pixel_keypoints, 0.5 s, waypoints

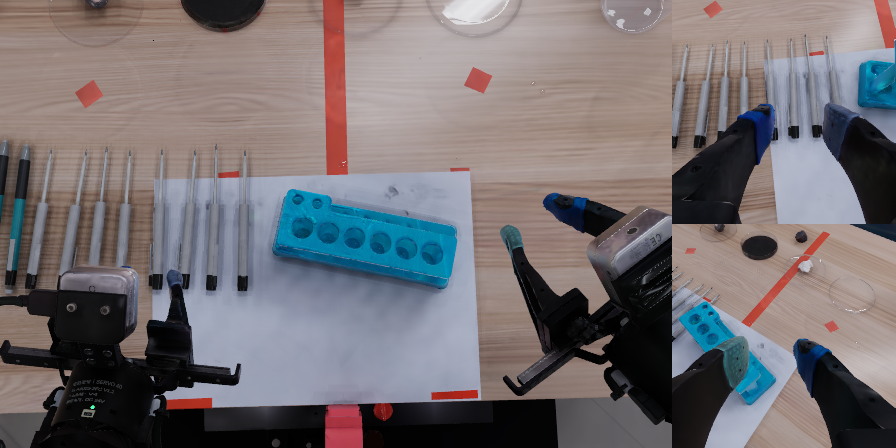R 131 -4 503, -51 -65 56, 81 -58 8, 29. L -144 41 587, 8 -68 73, 100 10 -2, 29. Camera 698, 0 -13 -99

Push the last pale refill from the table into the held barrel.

R830690500662526500726458500 L165842426275623427203604427
